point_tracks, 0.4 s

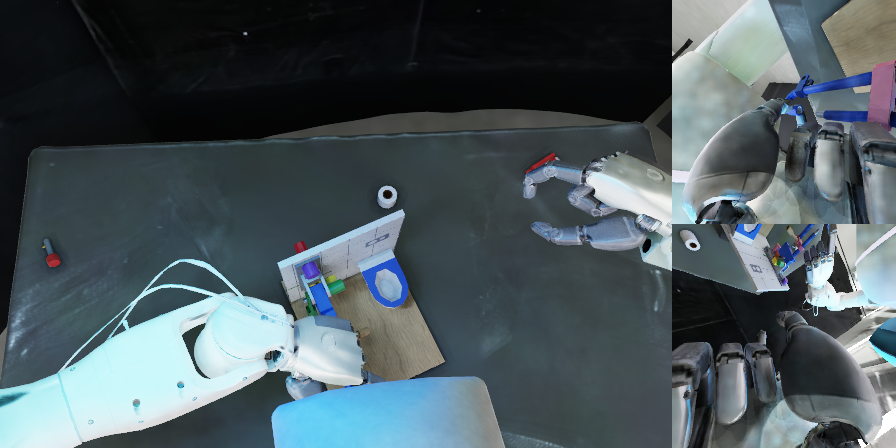R 248 -18 745, -78 23 59, 20 97 -12, 31, tips -43 -76 199, -39 -113 197, -20 -77 98, -1 -80 91, 17 -86 81. L 30 252 839, 26 69 67, 88 -45 12, 12, tips -41 87 192, -42 108 192, -20 75 101, 1 78 94, 18 84 83. Camera 1037, 0 -33 -94
0: (638.9, 183.6, 0.675)
1: (530.6, 189.5, 0.748)
2: (540.3, 229.4, 0.742)
3: (-0.043, -0.076, 0.199)
4: (-0.039, -0.113, 0.197)
5: (-0.020, -0.077, 0.098)
6: (-0.001, -0.080, 0.091)
7: (0.017, -0.086, 0.081)
10: (334.9, 357.4, 0.759)
11: (367.6, 398.1, 0.841)
12: (347.2, 409.5, 0.837)
13: (-0.041, 0.087, 0.192)
14: (-0.042, 0.108, 0.192)
15: (-0.020, 0.075, 0.101)
16: (0.001, 0.078, 0.094)
17: (0.018, 0.084, 0.083)

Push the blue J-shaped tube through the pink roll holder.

0: (638.9, 183.4, 0.675)
1: (530.4, 188.7, 0.749)
2: (540.6, 230.3, 0.742)
4: (-0.039, -0.112, 0.197)
10: (333.8, 354.9, 0.759)
11: (362.8, 398.0, 0.841)
12: (350.2, 405.0, 0.838)
16: (0.000, 0.078, 0.094)
